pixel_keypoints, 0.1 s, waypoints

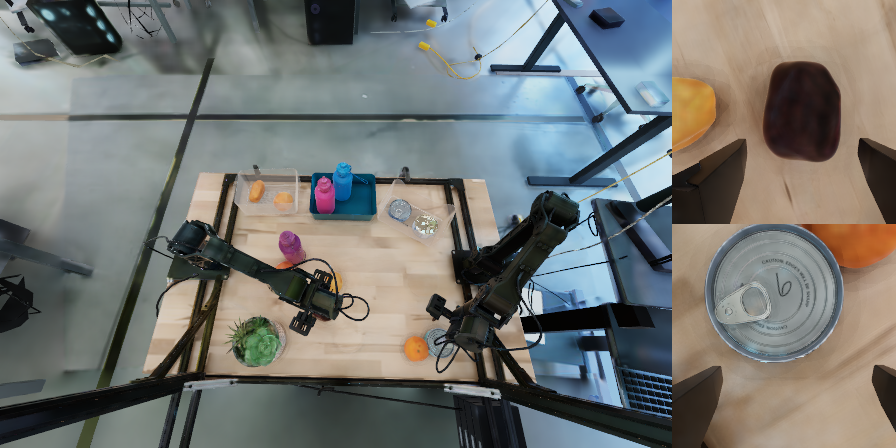R 344 316 810, -15 58 80, -83 -51 22, 79. L -57 254 812, 18 46 87, -40 84 -37, 59. Camera 933, 0 -42 -91

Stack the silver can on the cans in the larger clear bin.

R633637502629670500596640503 L472610500477644497489604502
